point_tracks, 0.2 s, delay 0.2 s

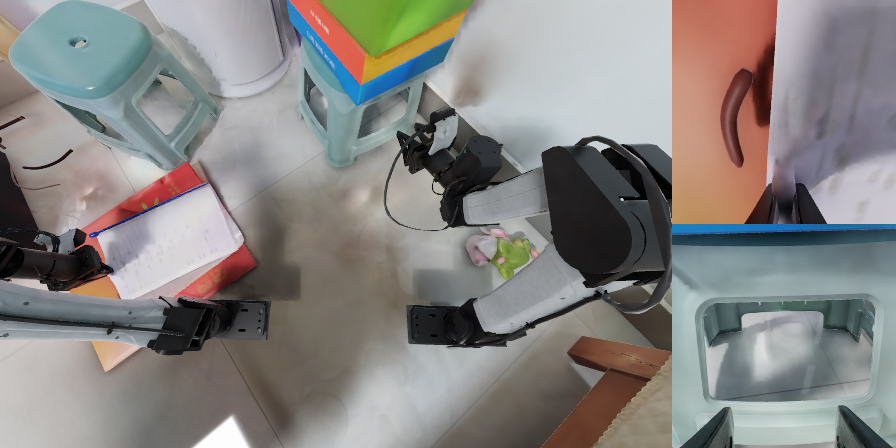R 175 -218 562, -47 -78 41, 88 -46 15, 47. L -598 123 612, -1 28 96, 83 -54 17, 9. Camera 683, 2 -27 -96
0: (442.8, 166.5, 0.513)
1: (397.7, 137.9, 0.557)
2: (421.3, 126.6, 0.567)
10: (52.4, 266.5, 0.497)
11: (110.7, 268.2, 0.615)
12: (99.6, 274.6, 0.610)

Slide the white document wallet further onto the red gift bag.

0: (442.8, 166.5, 0.513)
1: (397.4, 138.0, 0.557)
2: (421.5, 126.5, 0.567)
10: (40.4, 277.8, 0.498)
11: (100.1, 278.5, 0.614)
12: (92.5, 282.8, 0.611)
